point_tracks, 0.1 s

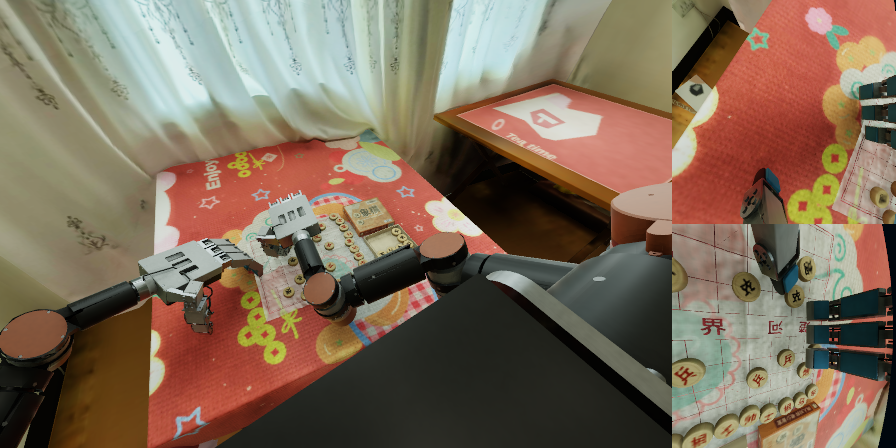R -137 50 780, 10 62 78, -20 78 -59, 24, tips -98 -67 135, -94 -103 130, -68 -119 127, -42 -134 123. L -277 189 629, -18 79 59, 10 -58 81, 145, tips -104 36 147, -159 208 125, -127 221 126, -95 234 127. Base. Head -32 46. Camera 613, 0 -70 -72
0: (276.6, 214.4, 0.686)
1: (290.3, 235.2, 0.793)
2: (285.6, 247.9, 0.767)
3: (-0.098, -0.067, 0.135)
4: (-0.094, -0.103, 0.130)
5: (-0.068, -0.119, 0.127)
6: (-0.042, -0.134, 0.123)
10: (211.3, 270.1, 0.559)
11: (230.4, 279.4, 0.696)
12: (197.4, 339.0, 0.563)
13: (-0.104, 0.036, 0.147)
14: (-0.159, 0.208, 0.125)
15: (-0.127, 0.221, 0.126)
16: (-0.095, 0.234, 0.127)
base: (0.000, 0.000, 0.000)
head: (-0.558, 0.803)

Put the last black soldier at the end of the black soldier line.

0: (275.8, 211.1, 0.678)
1: (290.4, 231.1, 0.788)
2: (284.5, 246.9, 0.755)
3: (-0.098, -0.066, 0.136)
4: (-0.096, -0.106, 0.132)
5: (-0.070, -0.122, 0.129)
6: (-0.044, -0.137, 0.125)
10: (211.3, 270.0, 0.559)
11: (230.3, 279.5, 0.696)
12: (197.4, 338.8, 0.563)
16: (-0.095, 0.235, 0.127)
base: (0.000, 0.000, -0.001)
